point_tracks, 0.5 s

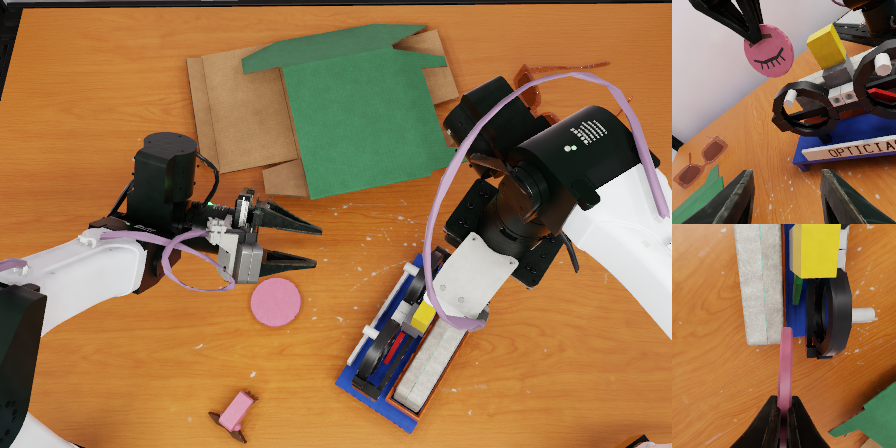R 156 36 703, -7 35 94, -81 -57 15, 6. L -31 26 764, 98 18 6, -19 96 20, 36. Camera 850, -2 -40 -92
0: (517.9, 218.5, 0.590)
1: (490.8, 264.9, 0.701)
2: (470.6, 251.0, 0.705)
10: (207.1, 228.0, 0.756)
11: (304.9, 269.0, 0.769)
12: (313.5, 223.7, 0.758)

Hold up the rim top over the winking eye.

0: (511.0, 228.7, 0.605)
1: (490.1, 282.7, 0.710)
2: (473.9, 273.1, 0.714)
10: (256.7, 216.7, 0.783)
11: (344.2, 269.8, 0.782)
12: (357.3, 232.0, 0.765)
